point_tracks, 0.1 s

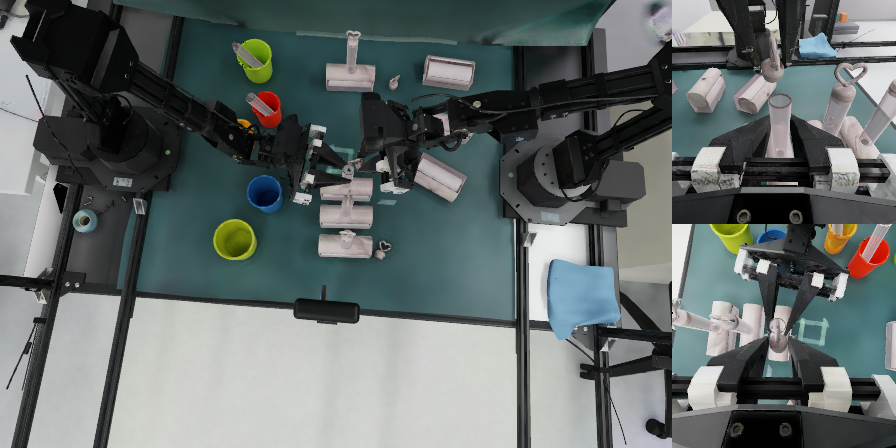R 50 -114 749, -61 19 77, -5 -98 20, 20. L 21 -98 808, 96 22 16, -19 96 -20, 18. Camera 901, 1 -20 -98
0: (413.0, 139.5, 0.657)
1: (364.1, 172.6, 0.745)
2: (362.7, 151.8, 0.753)
10: (287.4, 159.4, 0.789)
11: (345.0, 183.4, 0.805)
12: (348.5, 165.6, 0.812)

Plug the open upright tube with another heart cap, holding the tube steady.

0: (412.1, 139.8, 0.657)
1: (362.9, 167.7, 0.747)
2: (362.2, 157.4, 0.751)
10: (287.4, 159.4, 0.789)
11: (345.8, 179.2, 0.806)
12: (347.7, 169.7, 0.810)
